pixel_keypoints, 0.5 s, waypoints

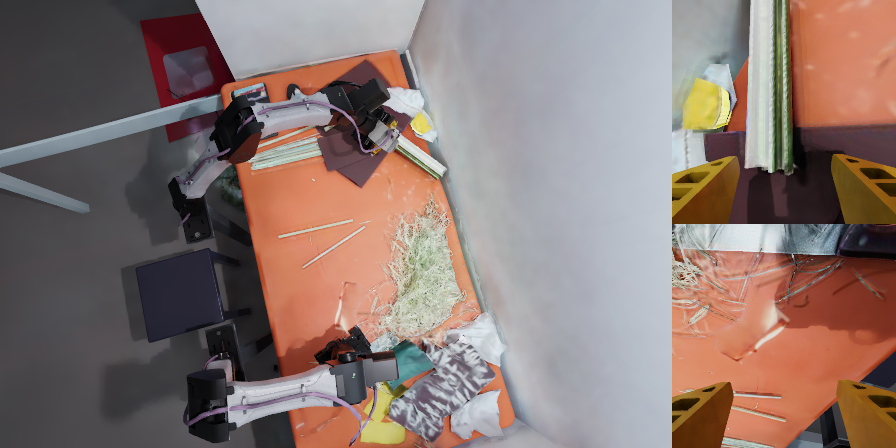R 12 294 903, -6 -1 100, -82 57 -4, 67. L 140 -250 1063, 60 22 77, -57 79 22, 61. Camera 1067, 0 -19 -98

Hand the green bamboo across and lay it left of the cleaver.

R509705500520661500490694500 L528341492542388492561349487
